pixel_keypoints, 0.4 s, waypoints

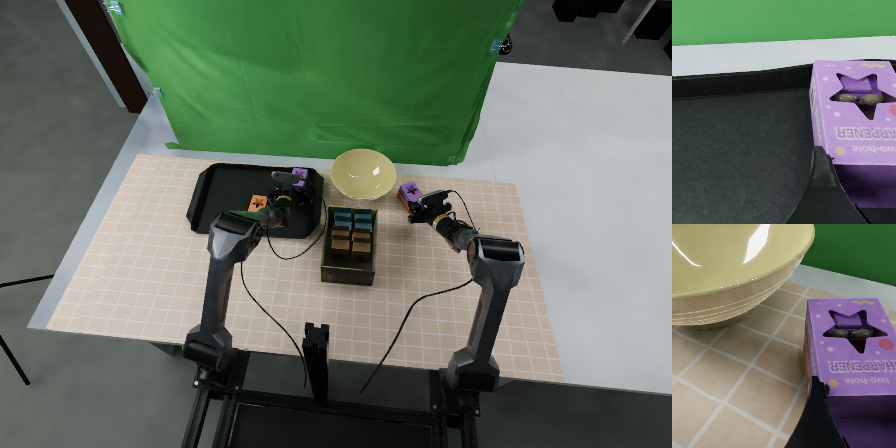R 266 -71 1158, -36 -51 78, 93 -30 22, 45. L -138 -125 1216, 15 -48 87, 98 17 -7, 45. Camera 982, 2 -54 -84

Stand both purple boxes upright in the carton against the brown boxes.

R603491488574467491590460489 L451464489467444490452440490
